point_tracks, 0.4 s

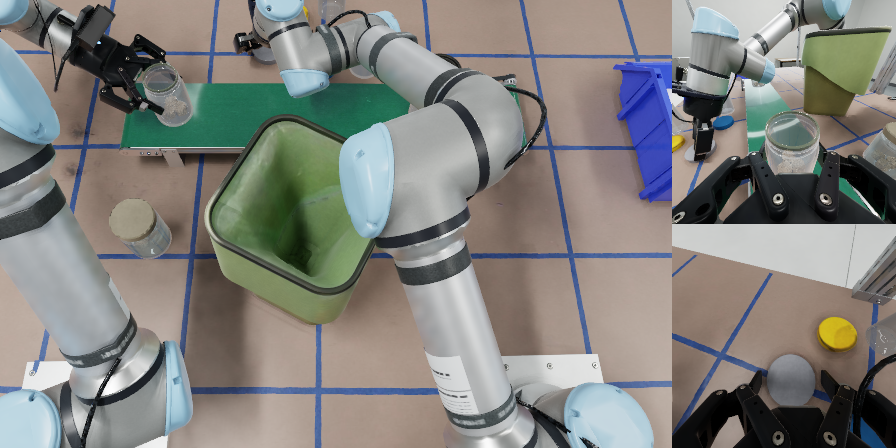R -150 -395 1138, -19 -8 98, 94 -31 16, 87. L -305 -237 949, 83 45 33, -33 87 -37, 72. Camera 926, 3 -38 -93
0: (271.4, 28.9, 1.021)
1: (244.3, 51.2, 1.130)
2: (290.9, 38.6, 1.147)
10: (106.3, 58.7, 0.910)
11: (158.6, 114.8, 0.932)
12: (180.9, 76.0, 0.966)

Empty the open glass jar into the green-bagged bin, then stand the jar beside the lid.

0: (270.3, 19.8, 0.998)
1: (242.6, 43.4, 1.107)
2: (290.3, 30.7, 1.124)
10: (106.4, 58.6, 0.910)
11: (163.7, 106.0, 0.939)
12: (176.2, 84.3, 0.958)
